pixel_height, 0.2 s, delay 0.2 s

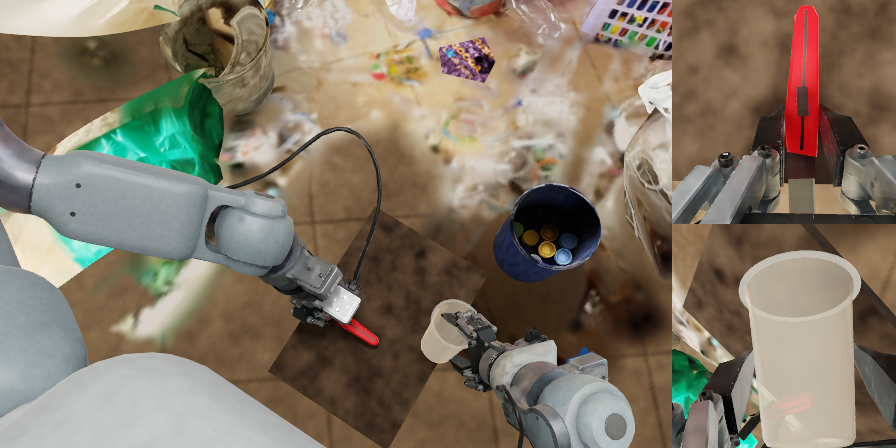R 171 952 112, -34 85 40, 15 47 -87, 64. L 9 993 145, 37 90 -22, -52 1 -85, 21. Camera 1187, 0 96 29, 100 0 0

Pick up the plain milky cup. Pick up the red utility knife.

R434307236487522524498 L355347190499537500479
